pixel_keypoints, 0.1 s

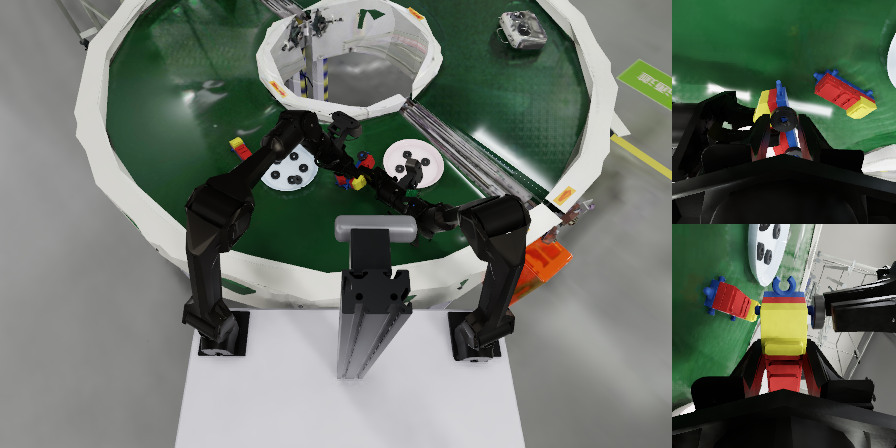R 70 -137 1012, -65 -56 52, -31 -43 -85, 31. L 29 -134 979, 42 27 86, -68 -54 50, 27. Camera 936, 1 -47 -88

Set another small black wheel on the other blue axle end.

R559459500527429494525418507 L492397511507422507517432513
